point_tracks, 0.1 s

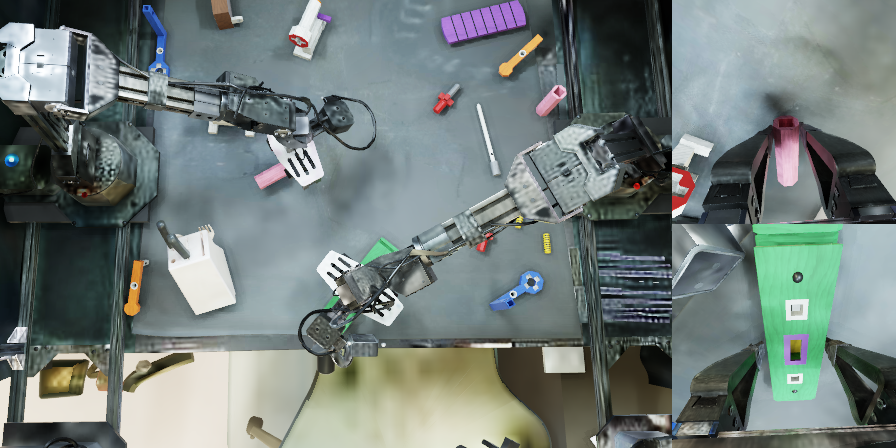R 47 112 1016, 4 13 99, -78 -62 11, 62. L -81 -113 1044, 2 19 98, 50 85 -18, 24. Camera 1039, -1 -18 -98
0: (362.3, 284.0, 0.897)
1: (379.5, 300.2, 1.011)
2: (344.0, 271.6, 1.020)
10: (285.5, 141.6, 0.926)
11: (298.0, 173.2, 1.040)
12: (286.7, 153.5, 1.048)

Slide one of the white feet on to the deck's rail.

0: (362.4, 284.0, 0.897)
1: (379.6, 300.3, 1.011)
2: (343.8, 271.6, 1.020)
10: (284.7, 144.9, 0.932)
11: (294.0, 170.0, 1.049)
12: (288.7, 161.2, 1.052)
